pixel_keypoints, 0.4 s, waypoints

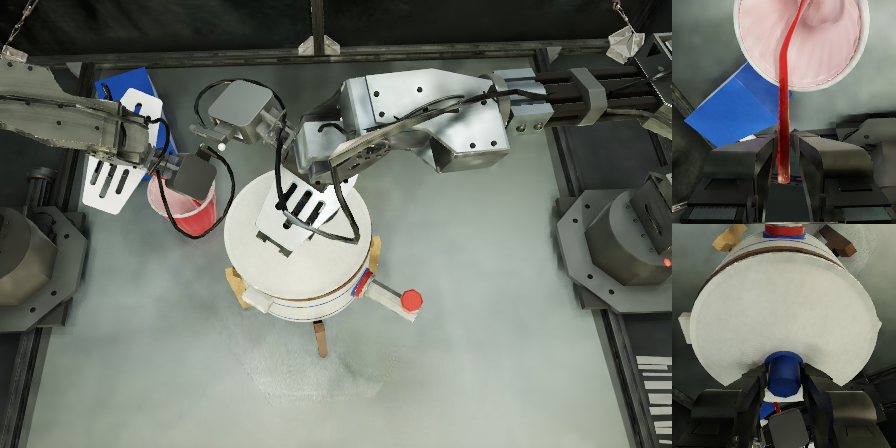R -44 -11 585, -31 28 91, -49 78 -40, 25. L -289 -87 738, -23 6 97, -31 94 -13, 8. Camera 778, 0 -44 -90

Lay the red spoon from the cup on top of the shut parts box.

R494432511467478501458499518 L281380501291416501296397499
